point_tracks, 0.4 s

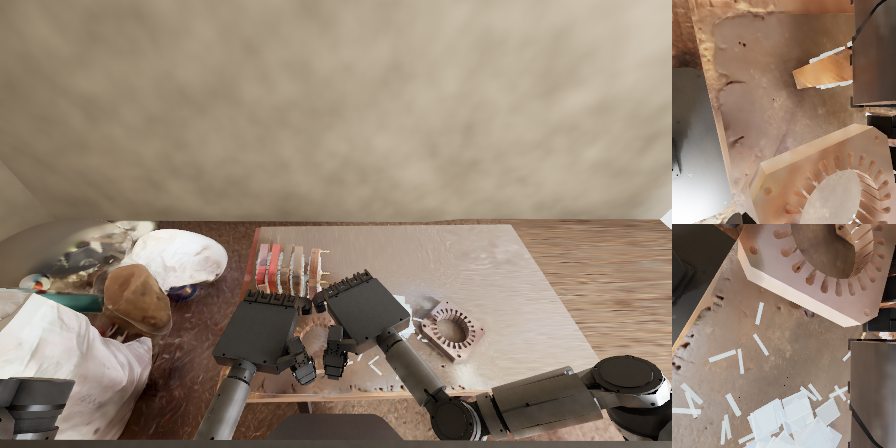R 5 262 661, -12 80 59, -26 55 -79, 96, tips -97 2 163, -167 -133 143, -136 -146 149, -52 -80 41, -34 -101 42. L -90 279 651, 17 75 64, -48 -50 72, 105, tips -102 13 159, -165 149 141, -134 163 147, -47 84 40, -29 104 40. Base. Camera 758, 1 -72 -70
0: (345.1, 306.1, 0.590)
1: (344.1, 318.5, 0.707)
2: (331.0, 363.0, 0.616)
3: (-0.097, 0.002, 0.163)
4: (-0.167, -0.133, 0.143)
5: (-0.136, -0.146, 0.149)
6: (-0.052, -0.080, 0.041)
7: (-0.034, -0.101, 0.042)
10: (280.3, 319.7, 0.574)
11: (285.9, 327.5, 0.696)
12: (307.5, 372.9, 0.606)
13: (-0.102, 0.013, 0.159)
14: (-0.165, 0.149, 0.141)
15: (-0.134, 0.163, 0.147)
16: (-0.047, 0.084, 0.040)
17: (-0.029, 0.104, 0.040)
base: (0.000, 0.000, 0.000)

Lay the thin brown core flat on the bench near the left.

0: (343.9, 306.9, 0.587)
1: (341.0, 322.5, 0.698)
2: (330.1, 361.0, 0.617)
4: (-0.167, -0.132, 0.143)
10: (280.5, 318.2, 0.577)
11: (287.9, 330.2, 0.689)
12: (305.1, 366.0, 0.618)
13: (-0.101, 0.007, 0.160)
14: (-0.162, 0.146, 0.142)
15: (-0.131, 0.158, 0.147)
16: (-0.047, 0.084, 0.039)
